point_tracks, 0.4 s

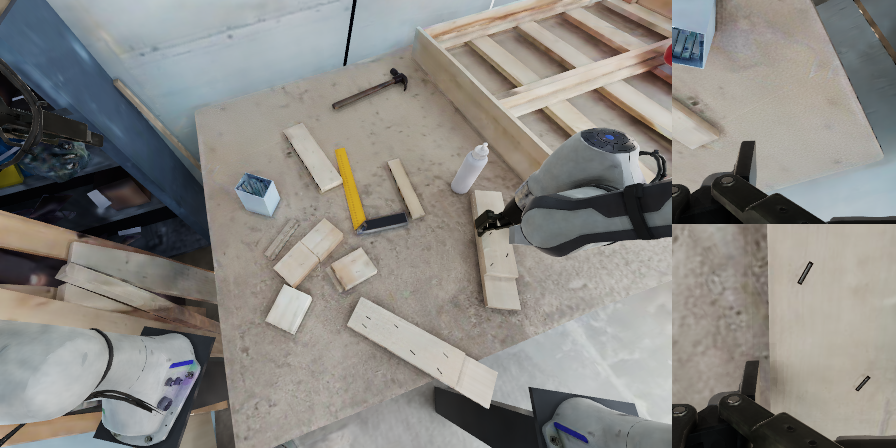R 435 32 687, 7 47 88, -99 -9 12, 88. L -464 -150 460, 13 0 99, -99 -8 13, 88. Camera 684, -7 -48 -88
0: (522.5, 213.1, 0.581)
1: (518.3, 237.7, 0.680)
2: (475.8, 234.0, 0.693)
10: (-20.7, 112.2, 0.341)
11: (54.5, 139.9, 0.467)
12: (106.1, 142.3, 0.453)

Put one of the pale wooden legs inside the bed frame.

0: (519.1, 215.9, 0.592)
1: (515.5, 239.7, 0.691)
2: (473.7, 236.0, 0.704)
